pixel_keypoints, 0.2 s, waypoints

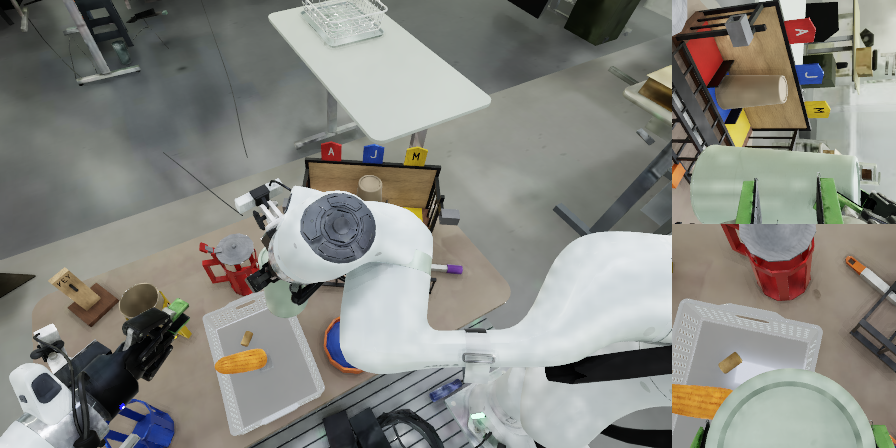R -100 75 664, -31 21 93, 78 -51 37, 69. L -250 143 596, 40 -52 75, 21 -75 -63, 30. Camera 943, 0 -60 -80

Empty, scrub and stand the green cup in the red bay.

R468555497442575512466554487 L283725500344618497346647502
